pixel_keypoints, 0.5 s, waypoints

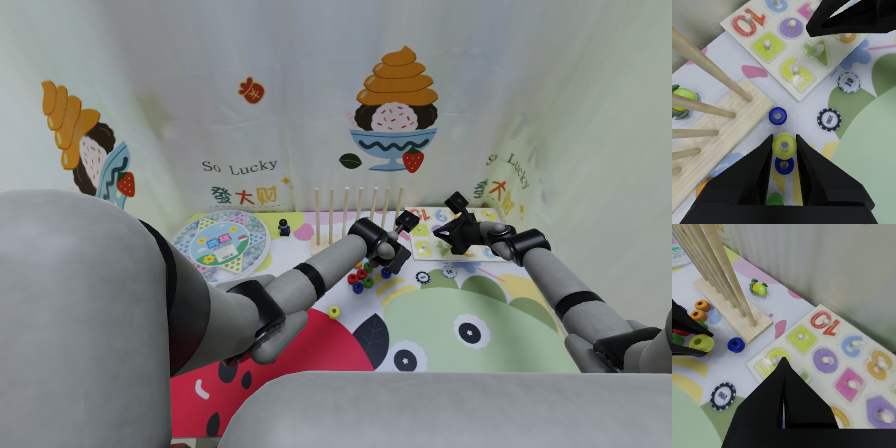R 276 26 819, -57 2 82, 70 -52 50, 0. L 157 89 792, 43 28 86, 69 51 -51, 28. Base. Camera 682, 0 -69 -72

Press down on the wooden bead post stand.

R617515509577517507580511507 L532501418550524438545518421 B500500500
